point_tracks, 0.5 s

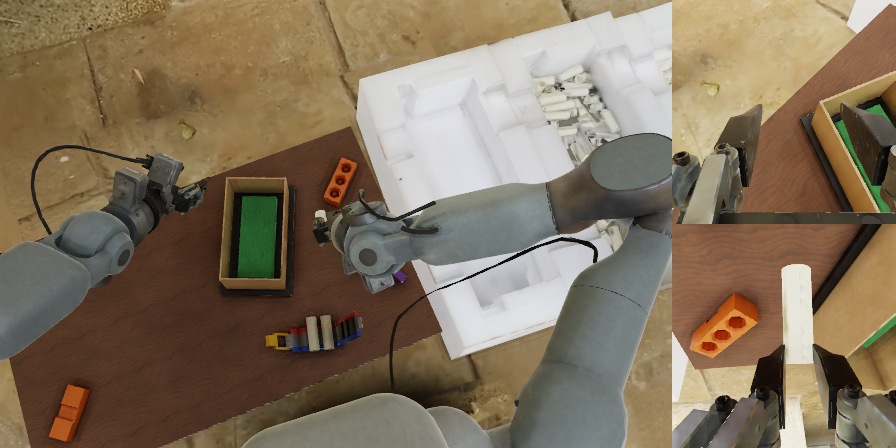R -25 -11 1211, -30 -14 94, -89 39 -22, 19. L -259 -90 1177, 28 -40 87, 92 38 -13, 52. Camera 1447, 0 -30 -95
0: (342.4, 227.6, 1.098)
1: (332.0, 214.1, 1.215)
2: (313.5, 222.1, 1.207)
10: (159.5, 199.3, 1.073)
11: (211.5, 182.0, 1.173)
12: (176.3, 167.6, 1.182)

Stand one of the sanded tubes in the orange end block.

0: (364.7, 213.0, 1.137)
1: (339.4, 185.9, 1.235)
2: (330.5, 190.9, 1.231)
10: (159.5, 199.2, 1.073)
11: (211.4, 182.0, 1.173)
12: (176.3, 167.6, 1.182)
